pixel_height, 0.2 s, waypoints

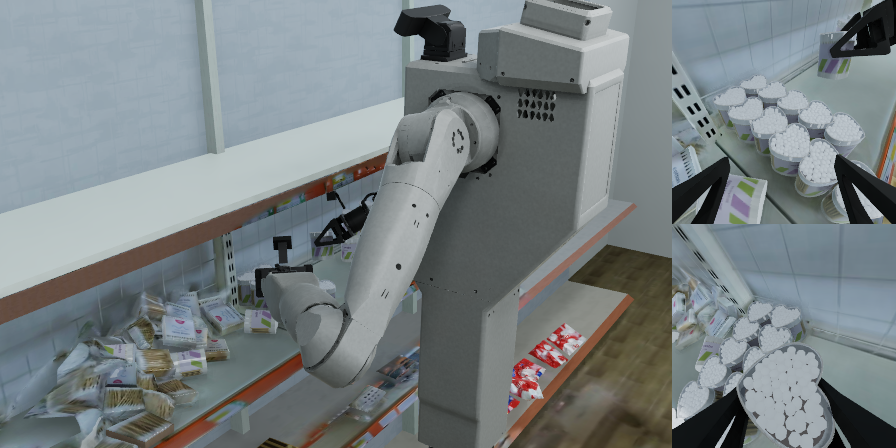R -43 764 1958, -86 50 -9, 9 32 94, 50. L -123 779 1740, -4 36 93, 100 -3 6, 88. Camera 913, 0 34 94, 100 0 0

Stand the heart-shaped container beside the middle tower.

R324242143512505503494 L275287126486506502502
